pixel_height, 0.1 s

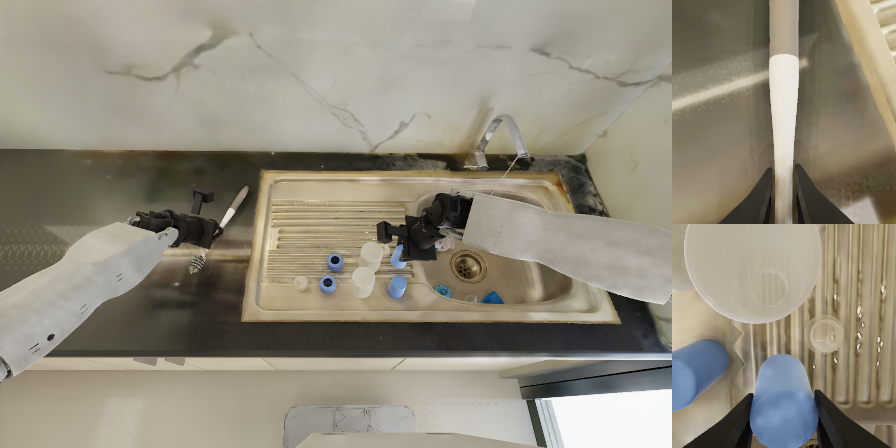R 167 747 347, -29 96 3, 0 -4 100, 37. L -317 786 424, 29 85 45, 93 -13 -35, 14. Base. Head 0 60. Camera 812, 0 87 49, 100 0 0

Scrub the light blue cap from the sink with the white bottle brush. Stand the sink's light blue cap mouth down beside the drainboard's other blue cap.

R402253061500500500463 L218231027501500500486 B500500500
